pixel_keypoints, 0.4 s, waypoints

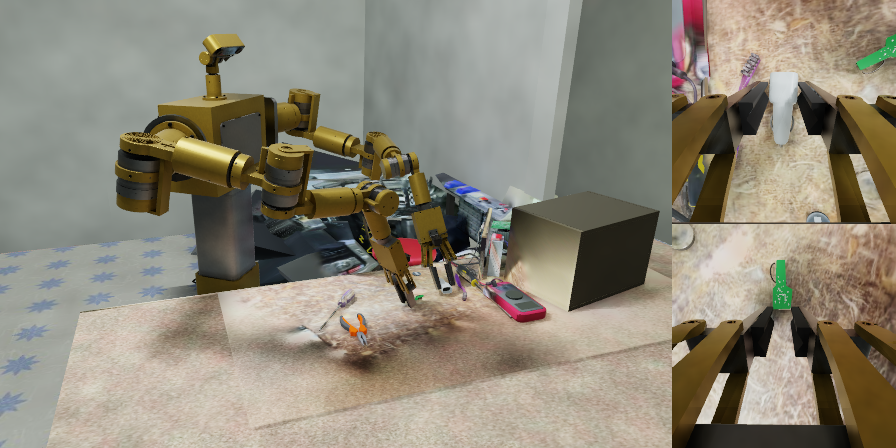R 203 214 1546, 34 77 53, 57 28 -77, 18. L 323 176 1619, 24 97 -7, -97 24 -11, 30. Camera 755, 0 -94 -34

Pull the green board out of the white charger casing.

R559569501564610505577620497 L598535502597597502618589503
